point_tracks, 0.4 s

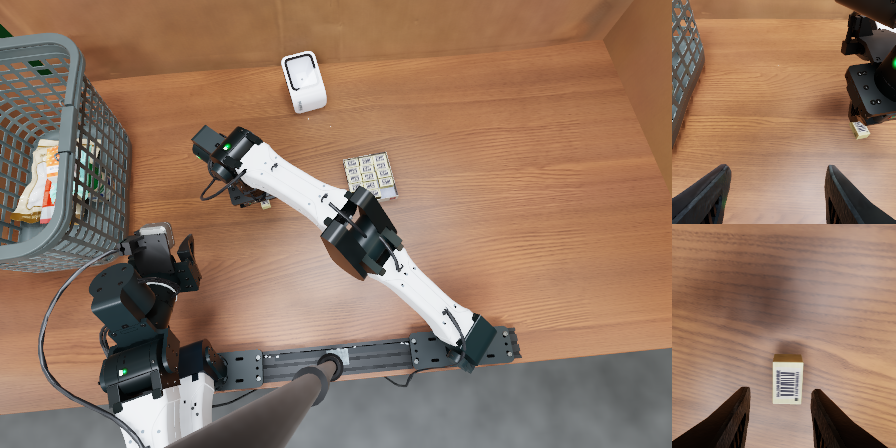R -172 -67 844, -5 17 98, 95 -28 9, 33. L -288 35 668, -8 -65 75, 99 -10 3, 51. Camera 824, -1 -32 -95
0: (250.1, 179.4, 0.726)
1: (248.1, 197.7, 0.842)
2: (271.1, 191.2, 0.847)
10: (156.3, 297.4, 0.578)
11: (194.9, 241.5, 0.669)
12: (154.7, 245.5, 0.668)

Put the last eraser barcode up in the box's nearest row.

0: (252.1, 183.2, 0.743)
1: (251.1, 201.8, 0.859)
2: (274.2, 195.3, 0.863)
10: (156.2, 297.3, 0.578)
11: (195.2, 241.5, 0.670)
12: (154.6, 245.5, 0.668)
